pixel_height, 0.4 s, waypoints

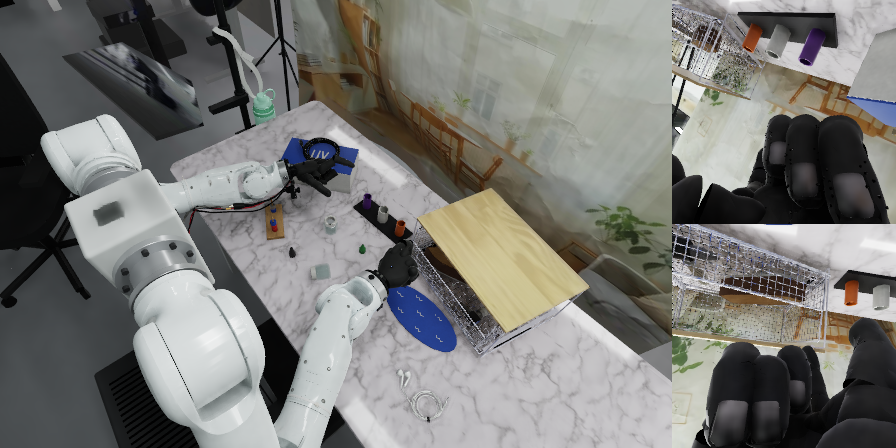R 160 790 477, 7 67 74, -89 38 -26, 43, tips -8 -117 196, 14 -161 196, 11 -119 114, 15 -111 103, 21 -115 96. L 7 802 746, 76 45 -47, 60 -20 78, 91, tips -78 96 198, -67 213 195, -11 118 119, -7 114 105, 2 117 92. Camera 964, 0 80 60, 100 0 0

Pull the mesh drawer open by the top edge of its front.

R413262143452513476499
